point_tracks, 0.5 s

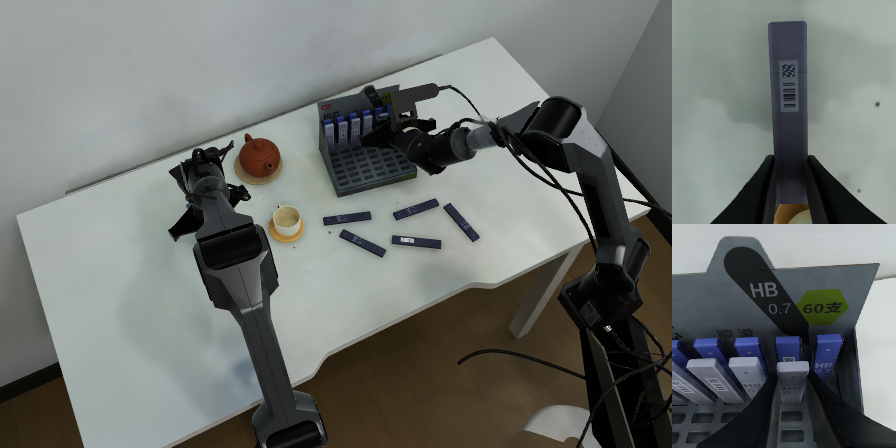R 102 -213 1363, -30 -38 87, 95 -25 21, 17. L -245 8 1268, -12 42 90, 78 -52 35, 17. Camera 1123, 0 -54 -84
0: (406.8, 138.4, 1.258)
1: (376.4, 125.0, 1.359)
2: (392.7, 121.2, 1.367)
10: (207.4, 200.1, 1.160)
11: (219.1, 222.9, 1.275)
12: (203.2, 232.8, 1.262)

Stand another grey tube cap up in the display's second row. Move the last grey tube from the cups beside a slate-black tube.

0: (397.4, 136.2, 1.261)
1: (370.5, 124.5, 1.365)
2: (380.1, 121.7, 1.370)
10: (240.7, 201.0, 1.118)
11: (248.7, 226.3, 1.230)
12: (237.9, 230.4, 1.225)
